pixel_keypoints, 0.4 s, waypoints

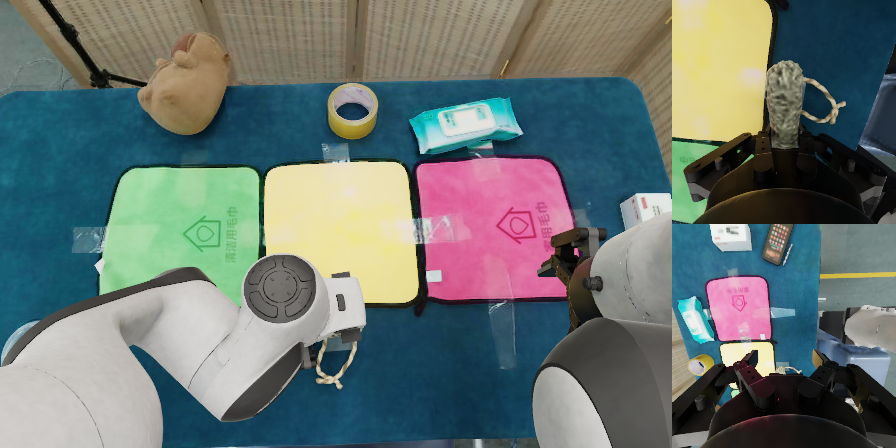R 232 97 492, -1 32 95, -2 95 -32, 85. L -49 169 748, 1 33 94, 16 93 -33, 34. Camera 822, 0 -34 -94

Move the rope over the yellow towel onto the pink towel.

L491507574493550570492533555
